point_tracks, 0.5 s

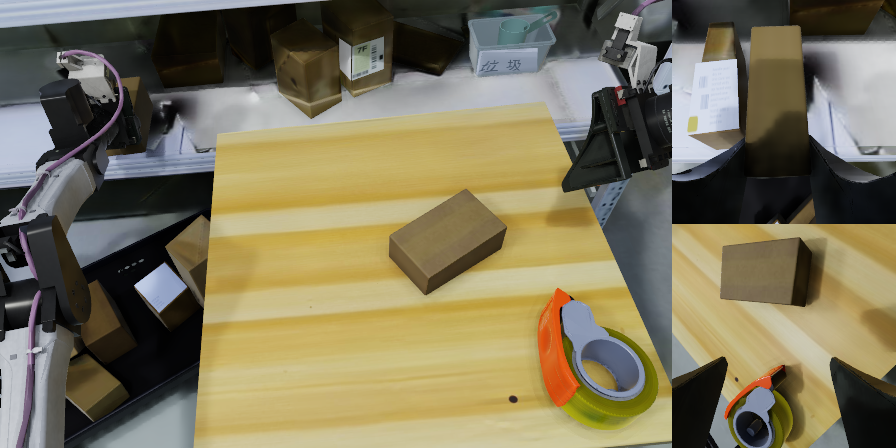R 309 -61 681, -66 20 73, 71 -18 69, 87. L -394 -190 1020, -2 -57 82, 100 -8 -2, 46. Camera 794, -6 -59 -81
0: (695.4, 145.5, 0.594)
1: (567.6, 180.0, 0.644)
2: (601.7, 169.8, 0.717)
10: (102.1, 151.3, 0.922)
11: (140.8, 120.2, 1.020)
12: (105.7, 123.1, 1.021)

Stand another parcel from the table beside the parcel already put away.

0: (695.4, 145.6, 0.594)
1: (567.5, 180.1, 0.644)
2: (601.6, 169.9, 0.718)
10: (114.1, 174.3, 0.963)
11: (139.7, 146.5, 1.065)
12: (129.1, 147.4, 1.065)
